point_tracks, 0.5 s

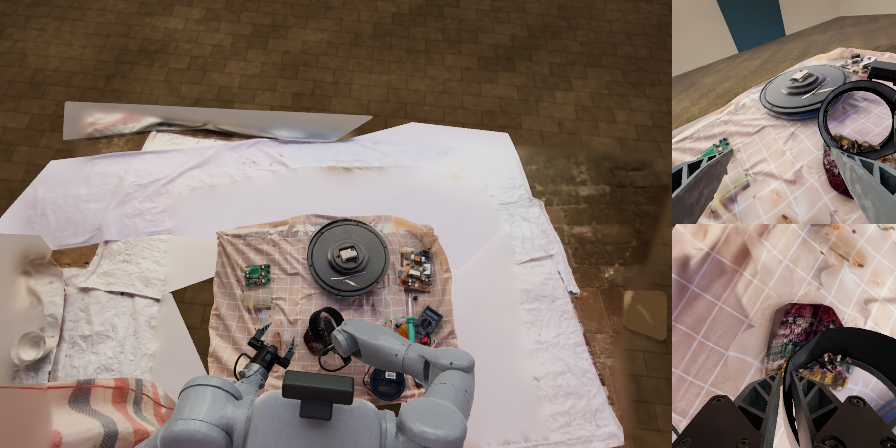R -16 404 1432, -25 32 91, -49 -86 17, 6. L -176 348 1360, 34 -56 76, 84 54 2, 83. Camera 1557, 2 -43 -90
0: (340.4, 341.5, 1.322)
1: (333.0, 347.4, 1.430)
2: (329.3, 340.3, 1.434)
10: (263.5, 362.8, 1.270)
11: (294.7, 341.2, 1.361)
12: (267.7, 324.0, 1.359)

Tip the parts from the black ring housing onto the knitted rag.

0: (339.3, 342.4, 1.326)
1: (335.8, 341.9, 1.442)
2: (331.0, 338.6, 1.442)
10: (276.2, 359.7, 1.331)
11: (308.4, 343.8, 1.416)
12: (289.7, 320.9, 1.397)
